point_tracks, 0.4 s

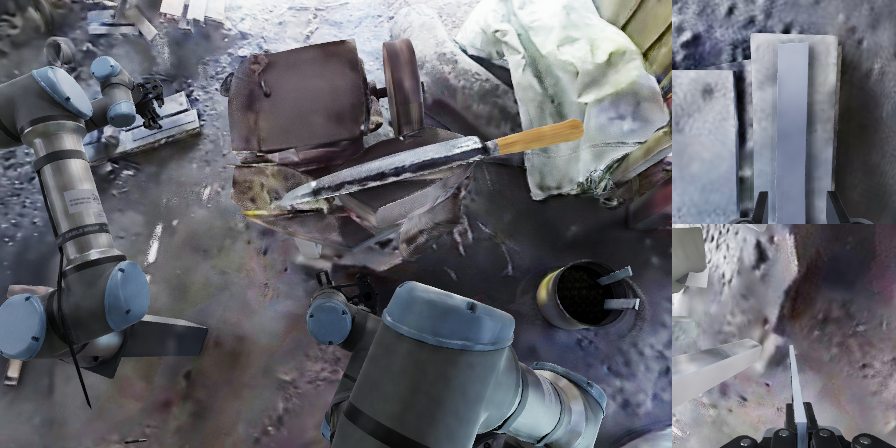R -13 165 1099, 0 0 100, 27 96 0, 8. L -611 -351 1618, 12 27 96, 26 92 -29, 42. Camera 1431, -14 -26 -96
0: (329.7, 303.4, 0.979)
1: (328.6, 289.0, 1.099)
2: (331.9, 300.7, 1.099)
10: (139.4, 103.2, 1.503)
11: (158.9, 129.1, 1.608)
12: (156.2, 113.6, 1.627)

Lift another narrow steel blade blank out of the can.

0: (274.1, 293.0, 1.022)
1: (265.6, 278.0, 1.136)
2: (271.1, 284.2, 1.141)
10: (139.4, 103.3, 1.503)
11: (158.9, 129.1, 1.609)
12: (156.2, 113.6, 1.627)
